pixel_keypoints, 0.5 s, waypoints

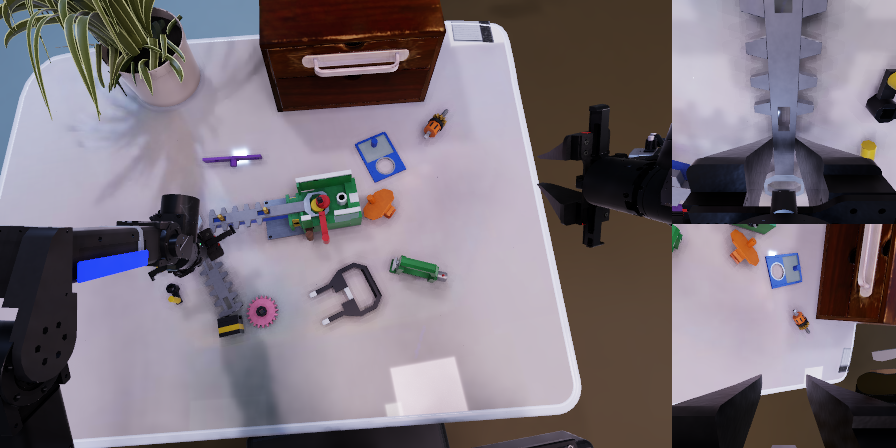R 292 -73 506, -22 -27 94, -16 -94 -31, 39. L -277 62 759, -11 9 99, -87 48 -14, 22. Camera 759, -2 -30 -95

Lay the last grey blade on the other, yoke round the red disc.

R791445500708450499708392501 L346493378364504403379503396
